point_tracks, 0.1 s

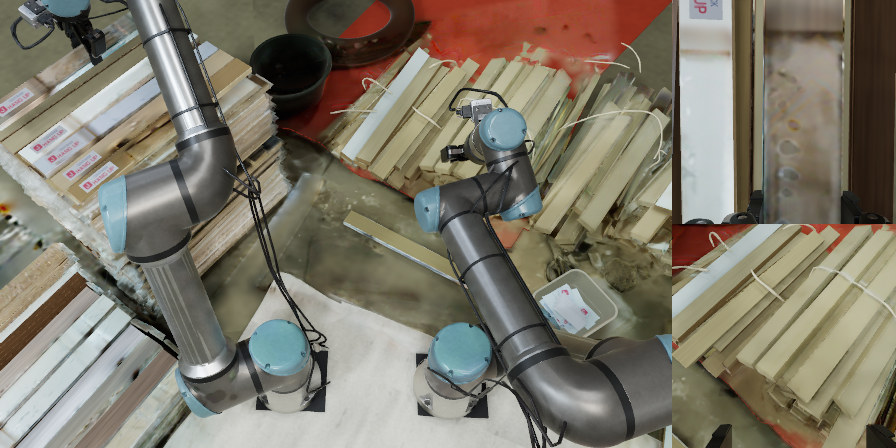R 301 -149 1394, 4 5 100, 99 -11 -4, 88. L -512 -354 1303, -8 47 88, -77 -59 25, 51. Camera 1418, -2 -54 -84
0: (482.8, 146.9, 1.274)
1: (448.1, 159.1, 1.396)
2: (497.0, 153.5, 1.392)
10: (70.5, 7.4, 1.198)
11: (75.9, 43.3, 1.312)
12: (99.2, 61.4, 1.295)

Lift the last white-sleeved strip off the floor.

0: (440.8, 164.7, 1.379)
1: (412.4, 191.1, 1.489)
2: (452.7, 172.4, 1.501)
10: (70.4, 7.7, 1.199)
11: (82.2, 48.6, 1.308)
12: (92.5, 56.6, 1.300)
